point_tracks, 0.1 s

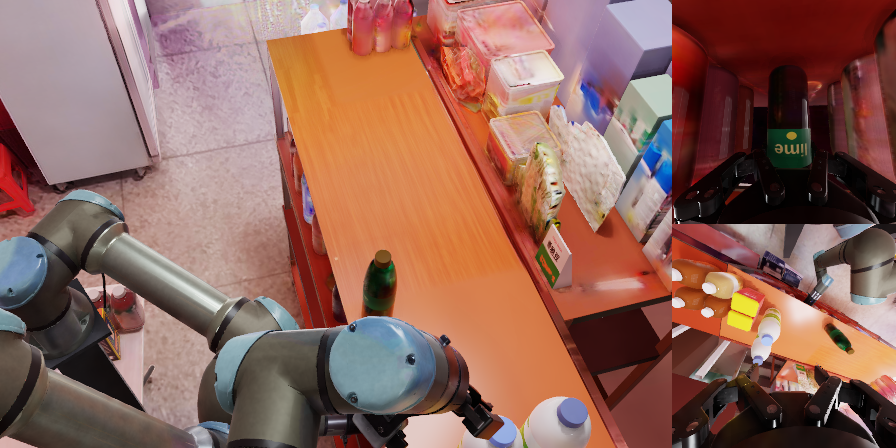R 148 192 771, 37 27 89, -62 -64 45, 88. L 179 429 1440, 96 1 27, -15 -80 59, 62. Camera 1539, 0 -59 -80
0: (433.9, 376.9, 0.664)
1: (489.4, 416.3, 0.746)
2: (427.0, 349.7, 0.795)
10: (364.5, 416.0, 1.408)
11: (410.7, 395.3, 1.464)
12: (418.8, 430.0, 1.416)

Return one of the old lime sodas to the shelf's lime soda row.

10: (364.8, 416.4, 1.410)
11: (412.8, 403.8, 1.455)
12: (417.0, 421.7, 1.430)
